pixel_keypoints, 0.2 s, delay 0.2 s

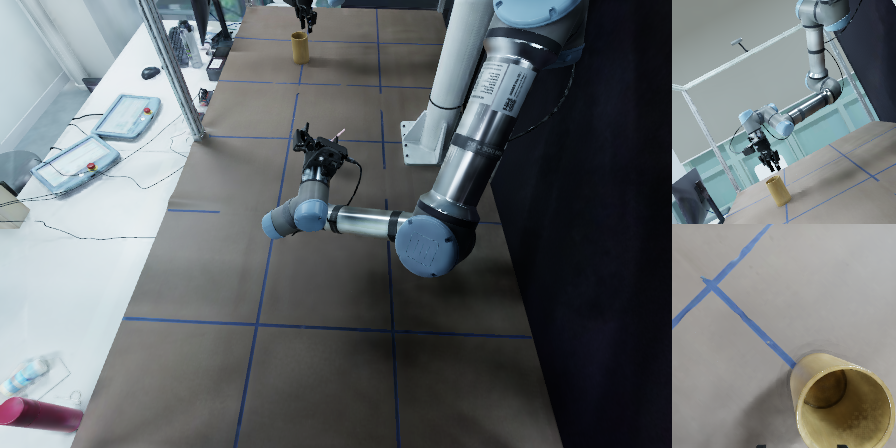R -141 -940 1664, 0 57 82, -67 -61 42, 49. L -41 -265 989, 6 -82 57, 88 31 36, 88. Camera 1010, 1 -57 -82

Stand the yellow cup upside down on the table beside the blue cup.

R466191525471232525465226521 L482407500501372499470352502
